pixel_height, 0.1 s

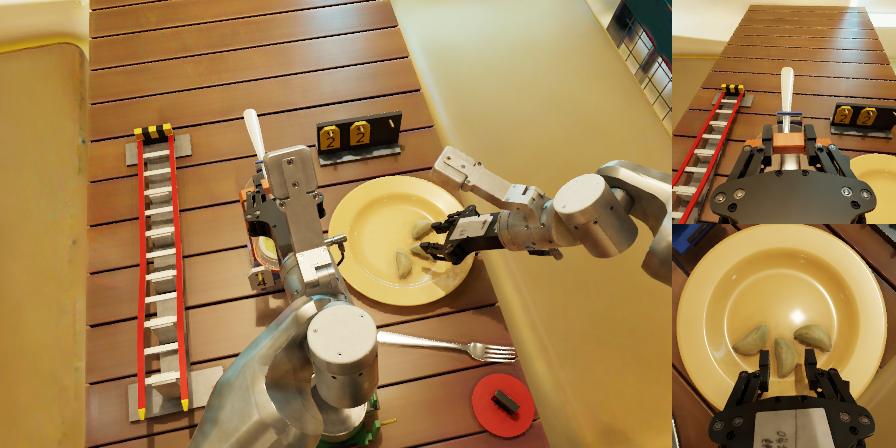R 147 747 404, -56 76 32, 51 1 86, 31. L -73 570 379, -32 27 91, 95 2 33, 28. Camera 809, 0 87 50, 100 0 0

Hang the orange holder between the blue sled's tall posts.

R437237063500500500501 L276185233499489497472
